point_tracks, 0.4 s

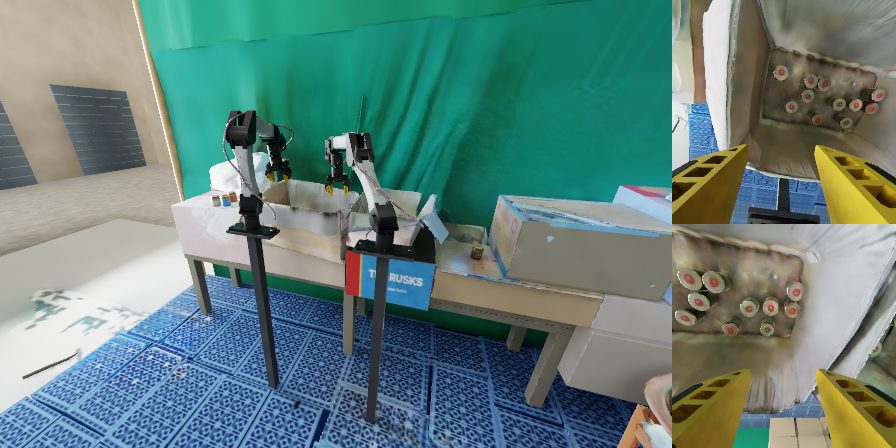R 12 -153 1271, 5 93 36, 97 5 -25, 64. L -288 -227 1312, 5 79 61, 98 7 -17, 64. Camera 767, 0 -92 -38
0: (337.3, 169.1, 1.228)
1: (330.3, 193.2, 1.282)
2: (346.7, 193.6, 1.261)
10: (275.5, 157.8, 1.238)
11: (287.8, 180.2, 1.304)
12: (272.4, 179.5, 1.319)

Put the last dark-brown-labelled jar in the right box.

0: (344.3, 166.3, 1.207)
1: (337.3, 190.7, 1.265)
2: (353.7, 191.1, 1.240)
10: (275.5, 157.8, 1.238)
11: (287.8, 180.3, 1.304)
12: (272.4, 179.6, 1.319)
